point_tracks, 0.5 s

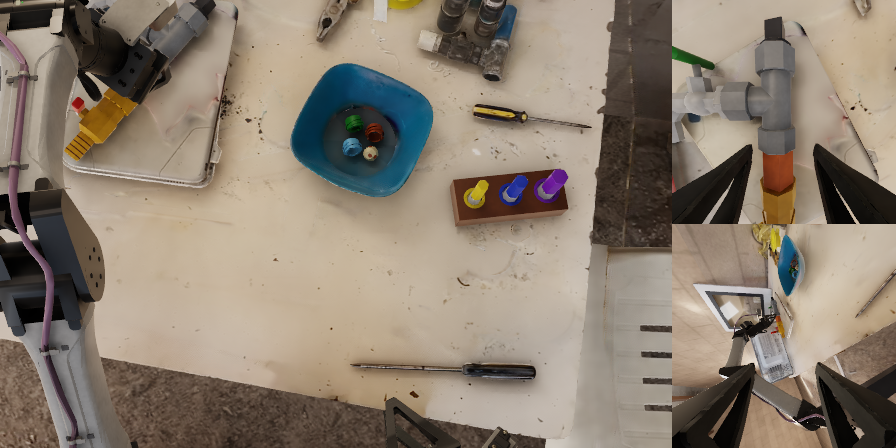R 59 198 743, -40 -72 57, 7 59 80, 63. L -249 -208 985, 26 -5 96, 79 58 -19, 60. Camera 990, 0 -24 -97
0: (456.5, 543.0, 0.675)
1: (396.1, 409.0, 0.710)
2: (396.6, 441.1, 0.776)
10: (91.3, 47.4, 0.870)
11: (167.5, 80.9, 0.978)
12: (121.6, 47.1, 0.993)

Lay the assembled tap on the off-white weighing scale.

0: (456.3, 543.0, 0.675)
1: (396.0, 409.1, 0.710)
2: (396.6, 441.0, 0.776)
10: (66.9, 28.6, 0.807)
11: (150.7, 63.9, 0.916)
12: (101.4, 27.2, 0.929)
